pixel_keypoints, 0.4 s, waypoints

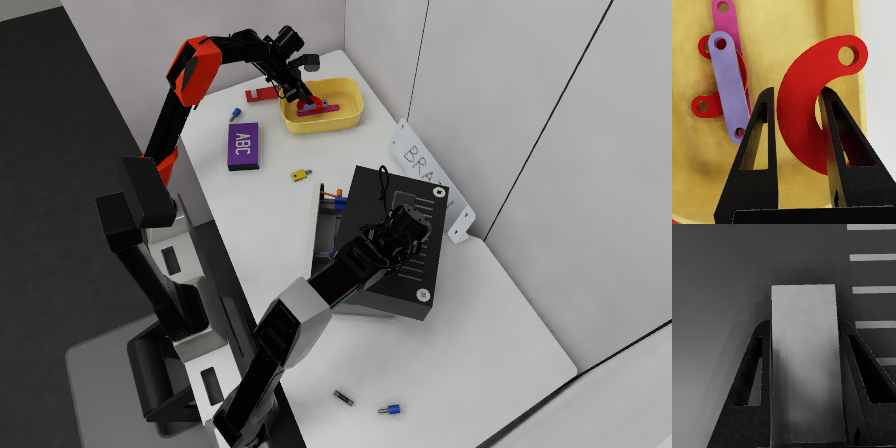R 124 8 1076, 14 -37 92, 97 24 -5, 30. L -82 -359 1418, 58 37 72, 9 85 -51, 22. Camera 1157, 0 -51 -86

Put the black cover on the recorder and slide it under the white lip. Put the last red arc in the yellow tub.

R539519497535482495544483497 L449276535476316538474305533
